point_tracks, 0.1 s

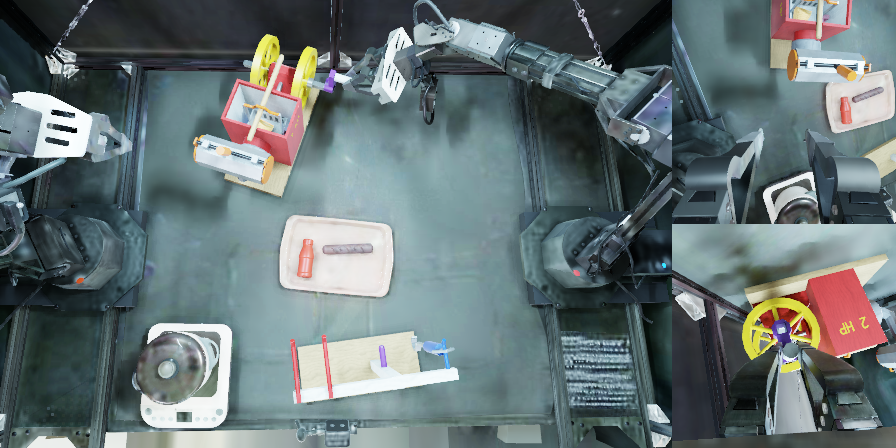R 24 -271 802, -73 12 67, -27 85 -45, 13. L -288 -103 540, 25 9 96, 94 21 -27, 33. Camera 850, 4 -22 -97
0: (401.4, 56.9, 0.722)
1: (350.7, 75.4, 0.809)
2: (346.2, 87.4, 0.794)
10: (19.3, 110.6, 0.424)
11: (127.5, 147.1, 0.533)
12: (94.1, 140.5, 0.547)

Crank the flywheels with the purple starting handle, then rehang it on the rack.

0: (398.3, 60.1, 0.728)
1: (347.7, 81.2, 0.813)
2: (345.0, 88.4, 0.804)
10: (19.1, 110.6, 0.424)
11: (127.7, 147.1, 0.533)
12: (93.9, 140.5, 0.547)
